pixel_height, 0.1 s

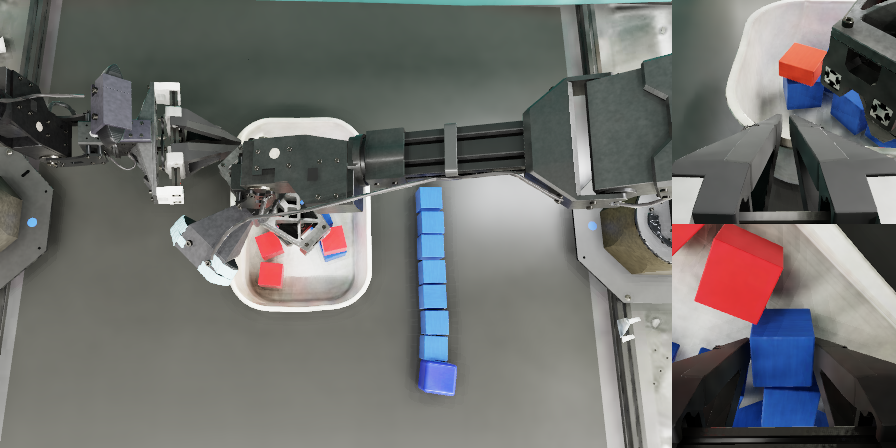R -53 646 152, 1 100 1, -72 0 69, 29. L -119 601 235, 97 24 9, 10 -1 -100, 0. Camera 677, 4 98 21, 100 -4 0

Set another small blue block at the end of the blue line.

R282201089499497500488 L230148070500501502500
